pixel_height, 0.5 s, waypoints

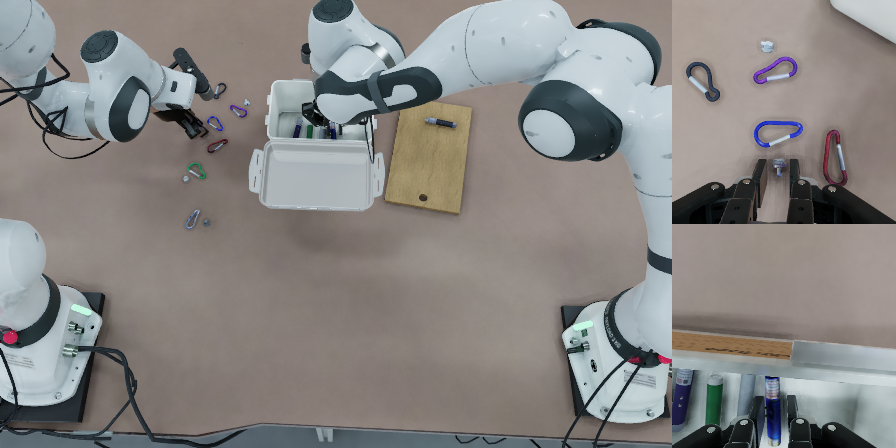R 2 1099 719, 1 100 -2, 100 -1 8, 22. L -296 1105 726, 26 95 16, 54 -1 -84, 23. Camera 1123, 1 91 41, 100 -1 0

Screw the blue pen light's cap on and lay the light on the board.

R332129018501501502501 L201130008500500500501
